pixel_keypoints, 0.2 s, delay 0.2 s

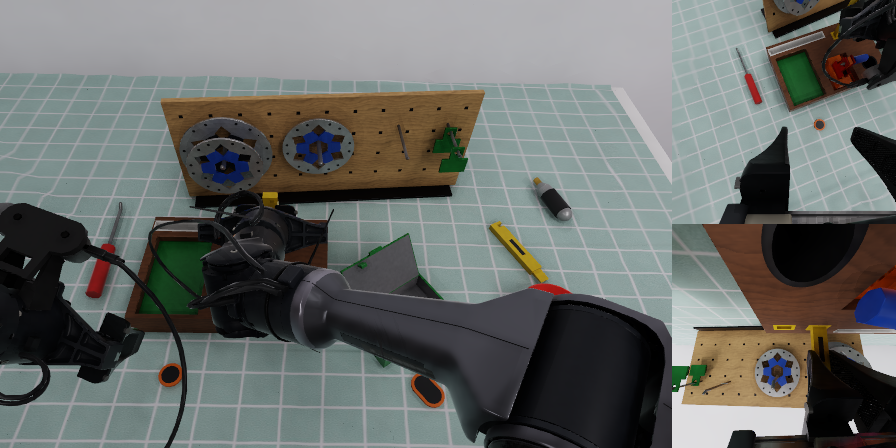R -83 -7 606, -1 -25 97, -100 -2 -2, 17. L -235 98 459, 14 21 97, 93 30 -20, 81. Camera 551, 3 -63 -78

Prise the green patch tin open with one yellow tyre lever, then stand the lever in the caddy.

R422533501456493501416492501 L156650500305678499216624501
